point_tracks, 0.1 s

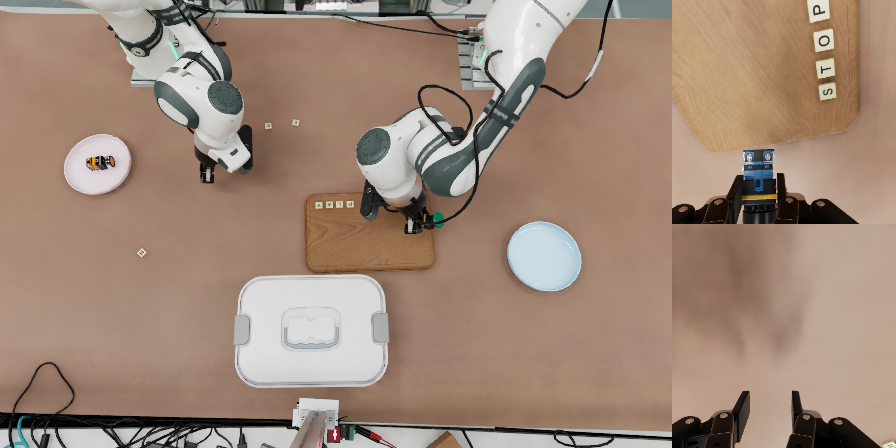R -352 -141 1105, -39 30 87, 8 95 -30, 39. L 213 -12 1011, 42 36 83, 19 -93 30, 31. Camera 1082, -1 -30 -95
0: (210.0, 150.8, 1.000)
1: (204.5, 161.4, 1.113)
2: (204.2, 181.5, 1.096)
10: (409.8, 199.3, 0.911)
11: (424.4, 209.7, 1.019)
12: (421.7, 229.0, 1.004)

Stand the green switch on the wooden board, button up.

0: (191.9, 144.5, 0.998)
1: (185.1, 155.9, 1.107)
2: (185.0, 176.1, 1.090)
10: (378.8, 201.5, 0.936)
11: (401.4, 220.6, 1.028)
12: (398.9, 227.8, 1.022)
